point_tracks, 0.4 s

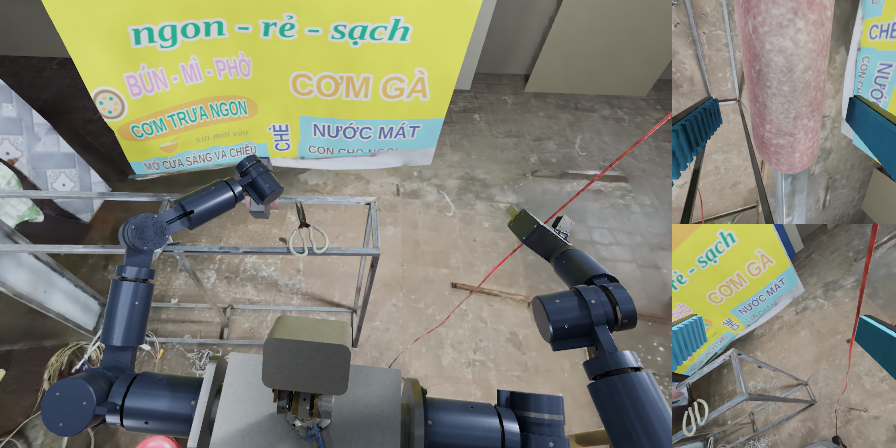R 394 0 833, 6 -37 93, 82 55 17, 92. L -210 -76 1268, -1 20 98, 3 -98 20, 76. Camera 2047, 2 -52 -85
0: (555.4, 248.9, 0.721)
1: (509.0, 208.6, 0.823)
2: (549.3, 238.8, 0.842)
10: (261.7, 188.4, 1.150)
11: (269.2, 184.7, 1.277)
12: (267.2, 214.7, 1.258)

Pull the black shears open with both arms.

10: (258.2, 187.2, 1.093)
11: (268.5, 186.1, 1.217)
12: (264.8, 209.9, 1.204)
